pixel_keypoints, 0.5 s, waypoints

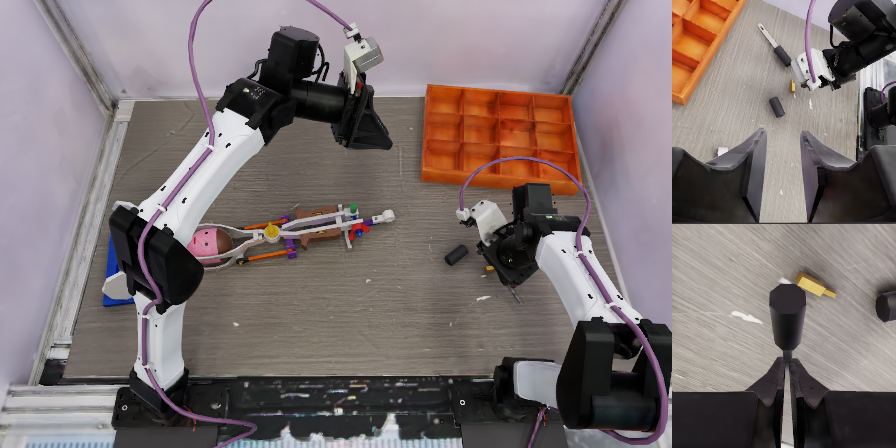R 324 102 964, -9 25 97, 77 -60 22, 5. L 79 -145 816, 95 10 30, 17 62 -76, 25. Camera 962, -2 -49 -87

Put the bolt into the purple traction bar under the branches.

R679523499636523498644516498 L478350500552379498545357502
